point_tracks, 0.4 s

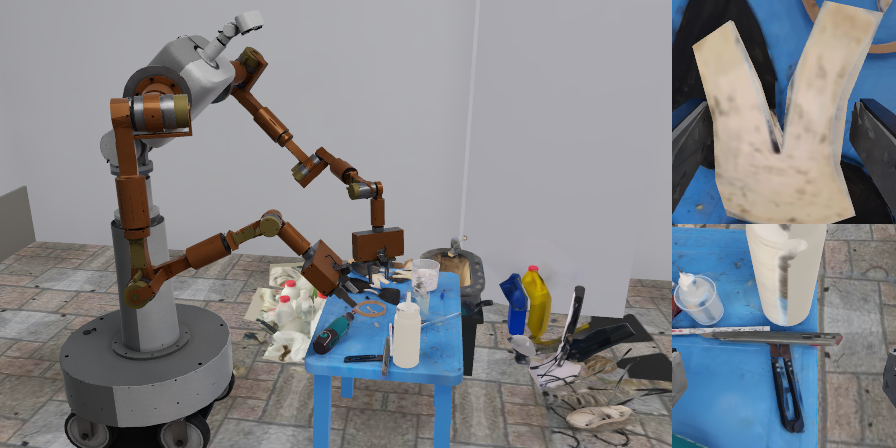R 42 182 1612, 70 69 18, -10 34 -94, 69. L 133 167 1985, 3 97 25, -94 12 -33, 45. Camera 910, 0 -94 -34
0: (319.2, 263.6, 1.590)
1: (353.8, 288.1, 1.653)
2: (351.2, 303.7, 1.570)
10: (378.0, 240.4, 1.955)
11: (369.0, 278.8, 1.974)
12: (388.1, 275.8, 1.996)

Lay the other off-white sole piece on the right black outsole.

0: (319.2, 263.6, 1.591)
1: (353.8, 288.0, 1.654)
2: (351.2, 303.7, 1.570)
10: (391.0, 245.5, 1.964)
11: (384.2, 283.6, 1.984)
12: (399.5, 280.5, 2.005)
